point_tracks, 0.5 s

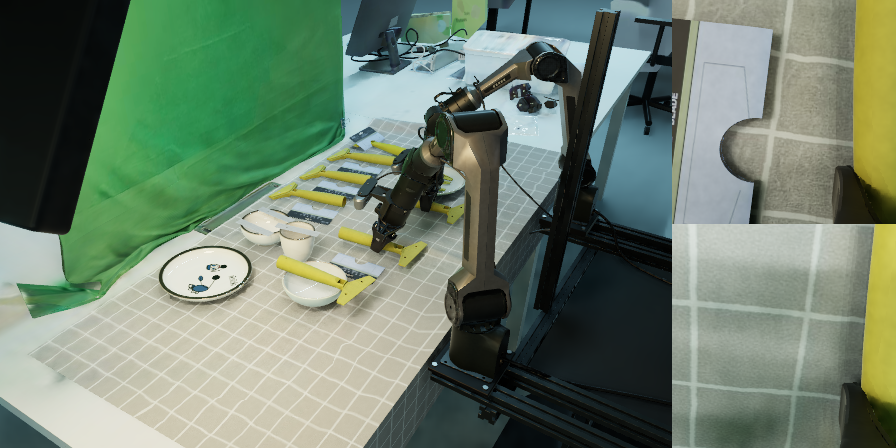R 225 -51 1493, -3 85 53, 43 -47 77, 24. L 94 41 1333, -33 71 62, 42 -48 77, 24. Camera 746, 0 -86 -52
0: (432.4, 159.5, 1.429)
1: (424.2, 207.5, 1.476)
2: (429.7, 199.6, 1.510)
10: (400.3, 202.8, 1.258)
11: (382.3, 237.6, 1.350)
12: (375.0, 247.7, 1.316)

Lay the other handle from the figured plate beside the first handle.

0: (432.4, 159.5, 1.429)
1: (422.9, 209.3, 1.468)
2: (431.0, 197.9, 1.517)
10: (400.4, 203.6, 1.259)
11: (384.0, 236.4, 1.358)
12: (373.3, 250.9, 1.309)
